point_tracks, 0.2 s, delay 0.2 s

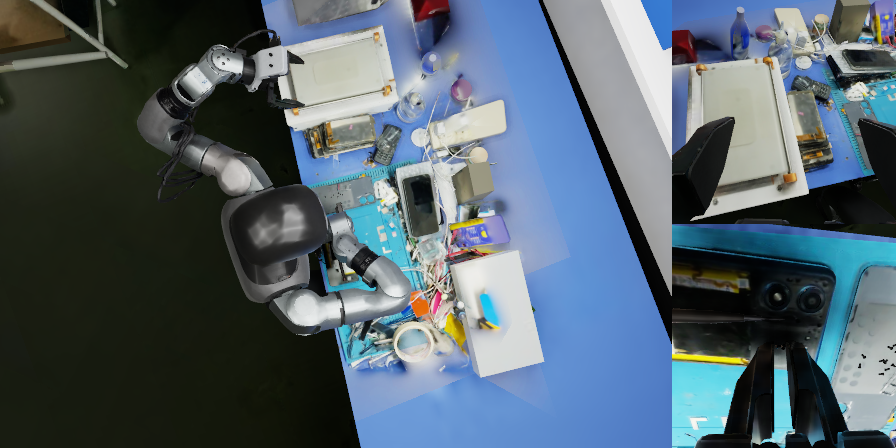R 10 15 1203, 0 6 100, -27 -96 6, 6. L -74 -283 967, 83 4 56, 0 100 -8, 82. Camera 1225, -1 -5 -100
0: (340.5, 227.2, 1.084)
1: (341.4, 234.9, 1.203)
2: (338.6, 224.9, 1.204)
10: (243.6, 70.5, 0.900)
11: (299.2, 108.4, 0.963)
12: (299.3, 59.1, 0.971)

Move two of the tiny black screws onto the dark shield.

0: (340.1, 227.1, 1.084)
1: (342.2, 237.7, 1.203)
2: (337.9, 222.0, 1.205)
10: (243.6, 70.6, 0.900)
11: (299.1, 108.4, 0.963)
12: (299.3, 59.2, 0.971)
